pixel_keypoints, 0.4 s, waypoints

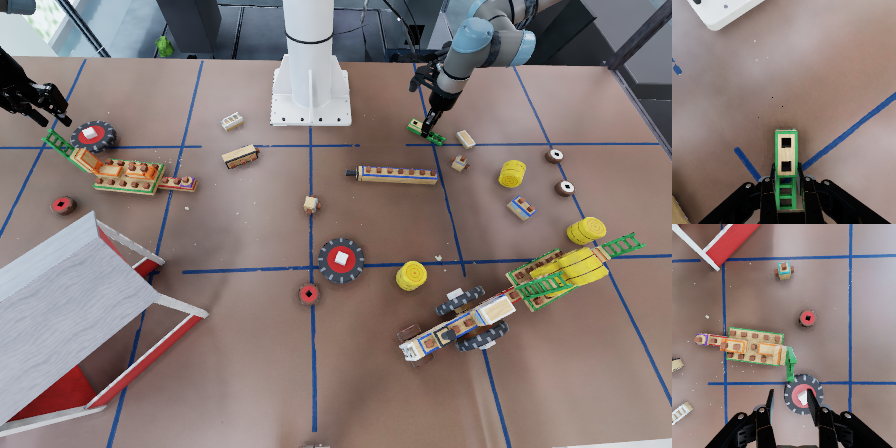R -666 -243 659, -4 42 90, -100 2 -6, 51. L 298 -306 914, -6 42 91, 56 -74 37, 32. Camera 700, 5 -42 -90

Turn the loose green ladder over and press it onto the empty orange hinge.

R135185340218283344180298344 L606288377586335390580347387
